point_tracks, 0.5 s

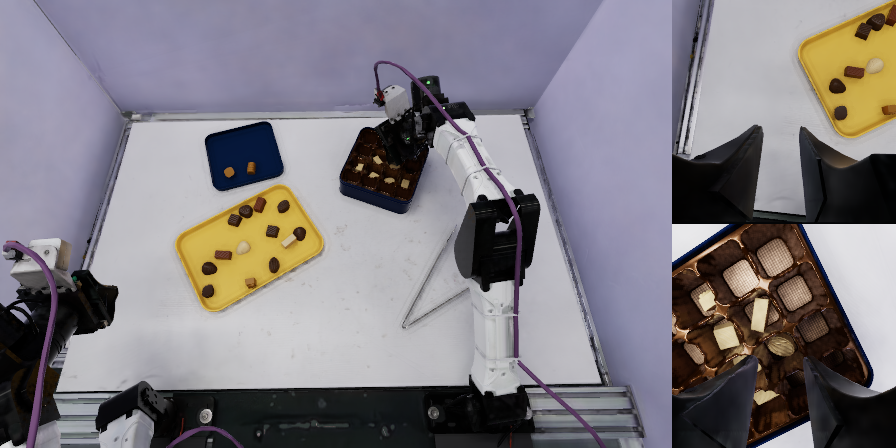R 148 -173 888, -34 -6 94, 79 -57 25, 40. L -395 111 611, -8 -52 85, 99 -9 3, 30. Camera 803, -1 -44 -90
0: (424.3, 146.4, 0.776)
1: (387.3, 159.7, 0.881)
2: (405.6, 147.0, 0.896)
10: (60.7, 347.7, 0.509)
11: (116.4, 288.5, 0.612)
12: (85.9, 291.5, 0.610)

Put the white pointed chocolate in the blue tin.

0: (397.3, 139.6, 0.719)
1: (353.0, 154.4, 0.811)
2: (370.2, 134.4, 0.830)
10: (60.7, 347.6, 0.509)
11: (116.6, 288.5, 0.612)
12: (85.9, 291.5, 0.610)
